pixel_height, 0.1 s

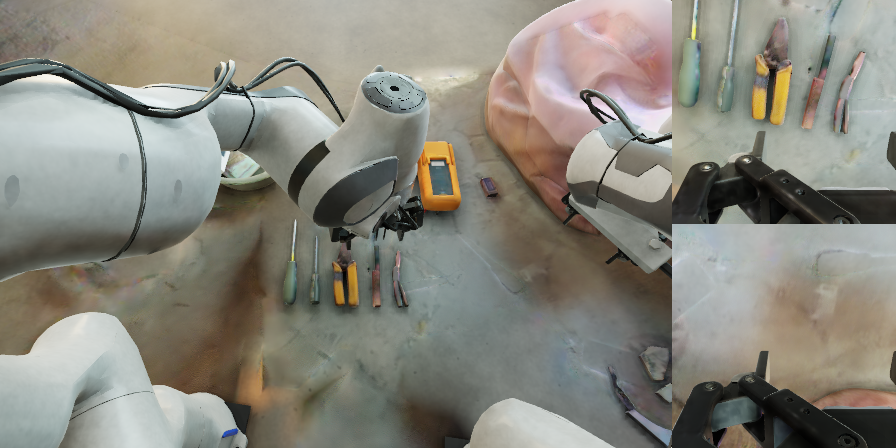R 422 670 328, -1 100 0, -57 0 82, 87. L 55 669 330, 0 100 -1, 98 0 18, 87. Camera 853, -1 88 48, 100 1 0

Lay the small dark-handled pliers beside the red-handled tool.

R588241182500500500501 L374241184500499500501
